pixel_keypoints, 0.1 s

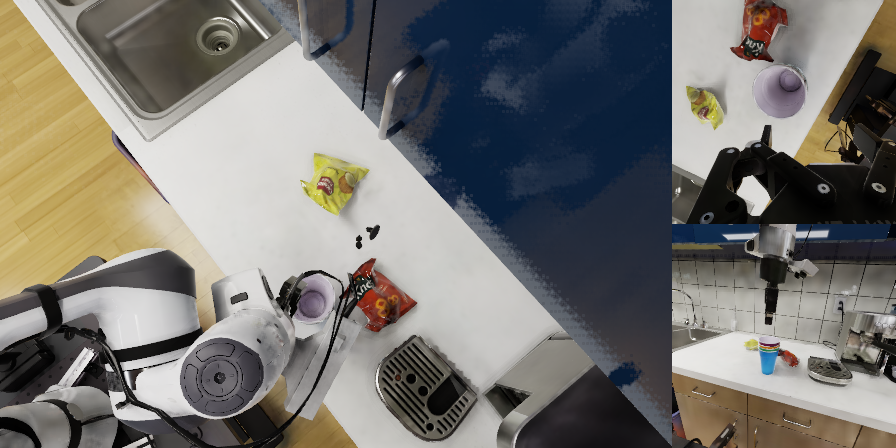R -85 152 770, 5 5 100, -46 89 -2, 87. Camera 1029, 0 -26 -96

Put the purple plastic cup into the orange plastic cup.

R430665492460604494429690493
